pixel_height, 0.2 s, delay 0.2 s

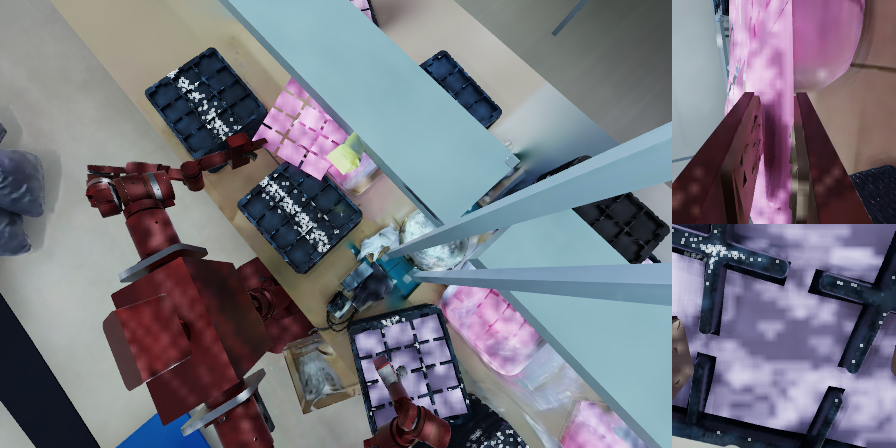R 169 986 -311, 2 100 2, 51 1 -86, 74. L -283 991 505, 77 36 53, -30 93 -20, 9. Camera 1152, 0 98 18, 100 0 0

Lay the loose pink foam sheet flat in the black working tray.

R387370166500500500500 L263115244502524491491
